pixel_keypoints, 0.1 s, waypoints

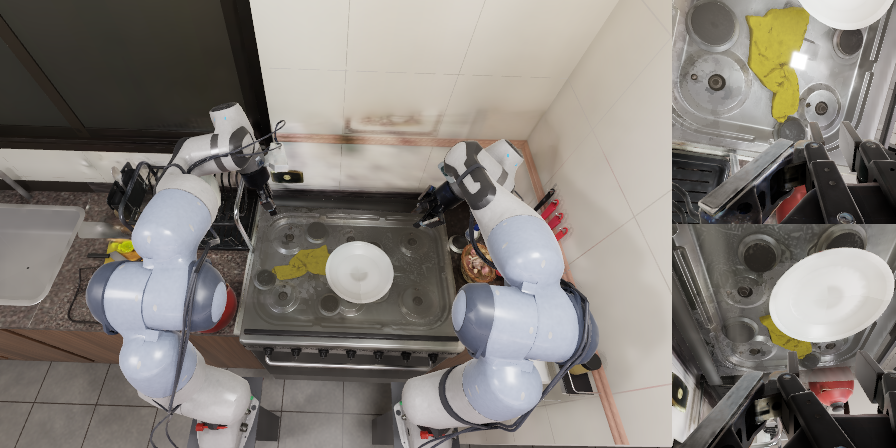R 251 -17 1109, -56 50 66, 0 80 -60, 48. L -197 -45 1099, 24 71 67, 24 62 -75, 20. Camera 1251, 3 -53 -85

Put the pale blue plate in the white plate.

R608461500578480500581505500 L402420479413467500415456489
